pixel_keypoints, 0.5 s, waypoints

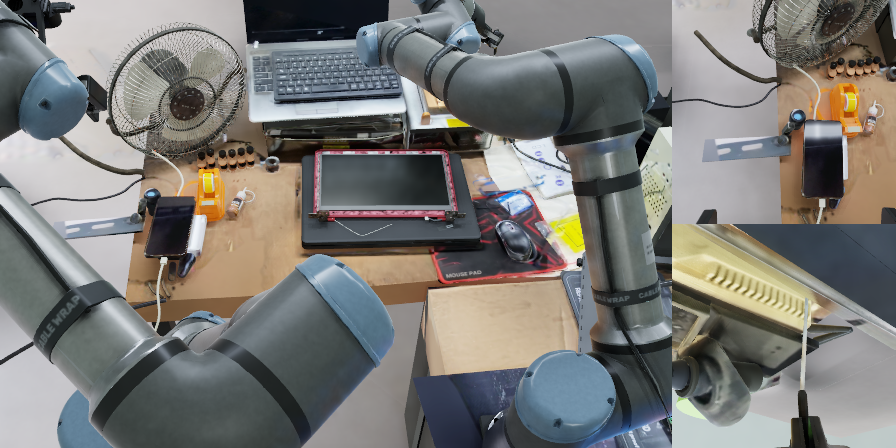R 349 -404 1479, 61 15 78, -62 -53 58, 7. L -389 -153 954, -1 23 97, 100 -5 3, 88. Camera 1032, 0 -66 -75

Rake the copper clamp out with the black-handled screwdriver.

R629223521656254521650248518
